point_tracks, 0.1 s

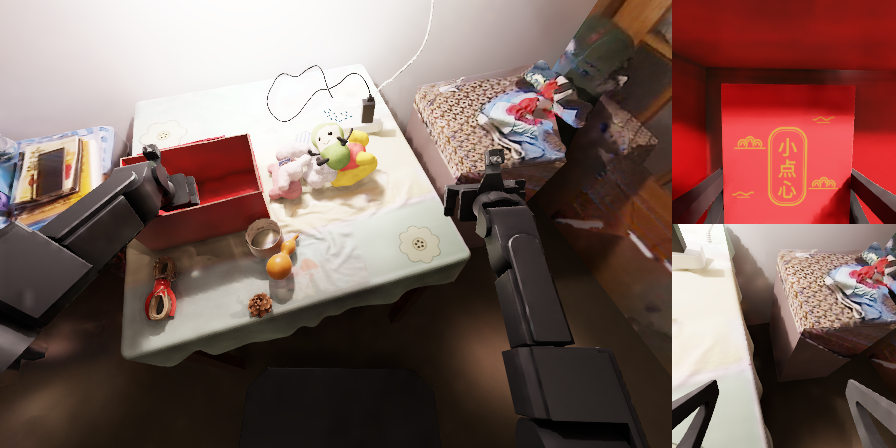R 295 -77 640, 10 -46 88, 99 -6 -14, 99. L -367 -47 695, -12 18 98, 95 -26 16, 76. Base. Camera 621, 1 -50 -86
0: (494.7, 211.9, 0.534)
1: (444.9, 190.2, 0.648)
2: (503.6, 186.0, 0.631)
10: (153.3, 188.7, 0.578)
11: (199.2, 198.8, 0.703)
12: (156.6, 209.1, 0.687)
base: (0.000, 0.000, 0.000)

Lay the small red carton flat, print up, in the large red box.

0: (494.8, 211.9, 0.534)
1: (445.0, 190.3, 0.648)
2: (503.7, 186.0, 0.631)
10: (154.0, 189.9, 0.580)
11: (199.1, 199.9, 0.705)
12: (157.6, 209.9, 0.690)
